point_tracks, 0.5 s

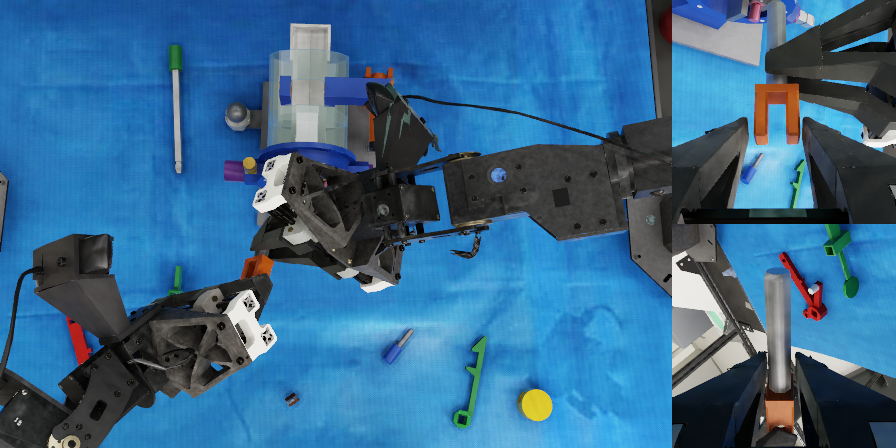R -61 19 604, -76 20 62, 62 51 60, 11. L -78 55 583, 50 -46 73, 74 -21 -64, 23. Camera 809, 2 -21 -98
0: (373.3, 217.9, 0.529)
1: (257.4, 235.9, 0.595)
2: (280.4, 252.4, 0.613)
10: (152.4, 371.2, 0.495)
11: (264.5, 282.3, 0.569)
12: (232.3, 289.6, 0.596)

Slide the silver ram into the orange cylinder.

0: (373.3, 217.9, 0.529)
1: (261.2, 238.9, 0.597)
2: (276.0, 249.7, 0.609)
10: (156.3, 370.2, 0.498)
11: (257.6, 282.1, 0.579)
12: (242.7, 285.5, 0.592)
